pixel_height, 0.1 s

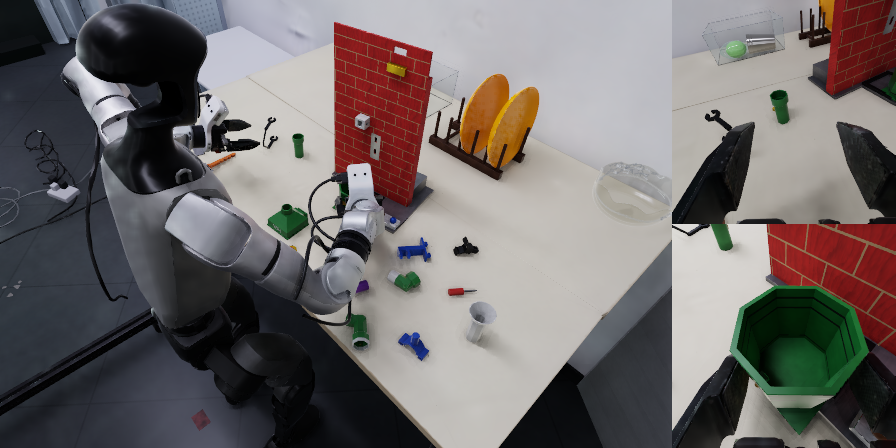R 39 648 707, -10 49 87, 99 0 12, 62. L -192 563 832, 85 25 46, 44 14 -89, 60. Camera 683, 0 72 70, 100 0 0

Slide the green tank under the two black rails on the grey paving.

R356197036500500499459 L251134120500500500500
